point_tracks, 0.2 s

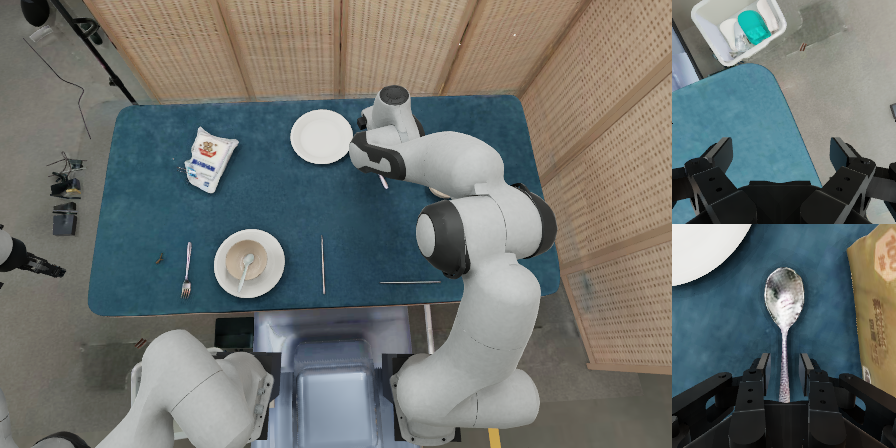R 131 -197 1194, -2 32 95, 91 -38 15, 27. L -709 104 922, -1 33 94, -94 -32 10, 85. Camera 1107, 1 -32 -95
0: (382.4, 141.7, 1.080)
1: (370.8, 164.4, 1.191)
2: (384.0, 159.1, 1.197)
10: (5.1, 254.2, 0.809)
11: (26.8, 259.6, 0.927)
12: (64.0, 273.7, 0.917)

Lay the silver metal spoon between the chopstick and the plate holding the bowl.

0: (382.0, 141.9, 1.085)
1: (370.5, 164.5, 1.196)
2: (383.7, 159.3, 1.202)
10: (5.1, 254.2, 0.809)
11: (26.8, 259.6, 0.927)
12: (64.0, 273.8, 0.917)
